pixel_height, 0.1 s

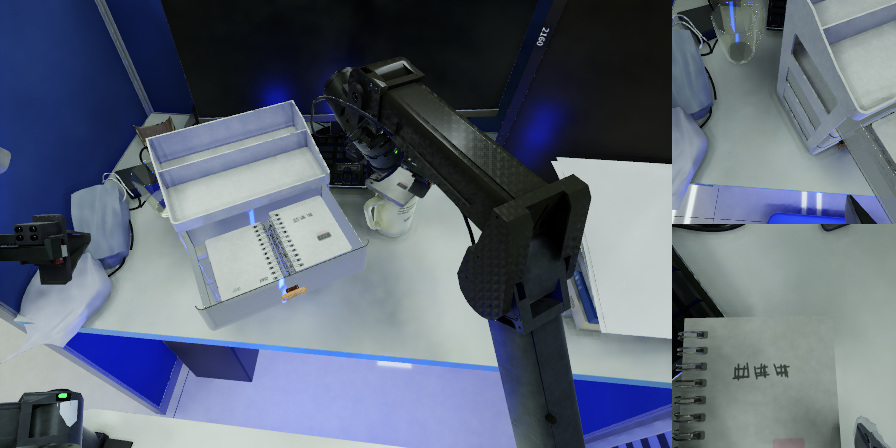R 112 464 484, 38 83 40, 75 -3 -66, 87. L -308 321 232, 9 70 71, 100 -9 -4, 88. Camera 616, 0 78 62, 100 0 0

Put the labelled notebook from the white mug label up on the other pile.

R400173147500499501501 L041242295500500500501
